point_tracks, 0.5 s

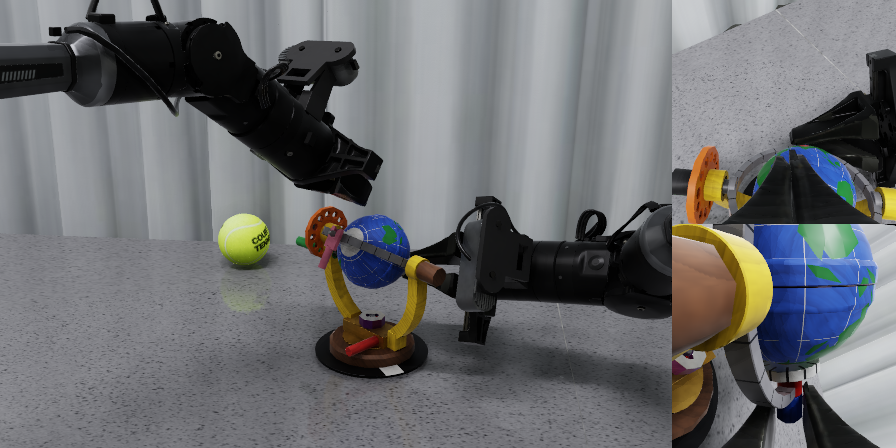R 85 46 834, -79 2 62, 16 -96 23, 13. L 20 -35 781, 57 40 72, 72 18 -67, 0. Camera 391, 0 -95 -32
0: (527.3, 270.6, 0.760)
1: (416.4, 284.0, 0.831)
2: (420.7, 252.7, 0.838)
10: (279.3, 127.2, 0.694)
11: (364.2, 189.6, 0.774)
12: (348.9, 186.6, 0.787)

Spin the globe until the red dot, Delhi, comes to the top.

0: (527.0, 270.6, 0.760)
1: (416.4, 282.1, 0.831)
2: (420.2, 254.6, 0.838)
10: (282.4, 140.0, 0.698)
11: (365.1, 199.3, 0.779)
12: (350.0, 195.0, 0.793)
